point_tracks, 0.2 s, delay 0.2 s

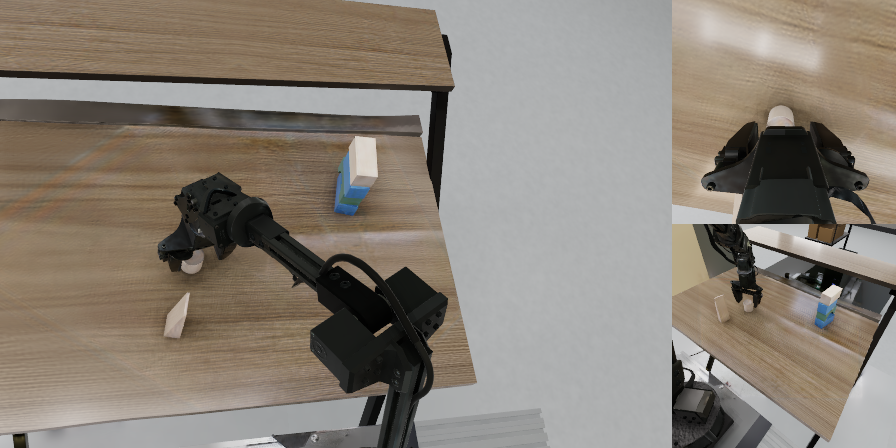R -176 39 799, -28 42 86, 88 -24 40, 51. Camera 797, 28 -42 -86
0: (207.2, 213.0, 0.695)
1: (169.6, 261.9, 0.784)
2: (224.2, 247.2, 0.813)

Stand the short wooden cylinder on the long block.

0: (203.1, 218.5, 0.704)
1: (166.2, 265.4, 0.793)
2: (221.0, 251.6, 0.822)
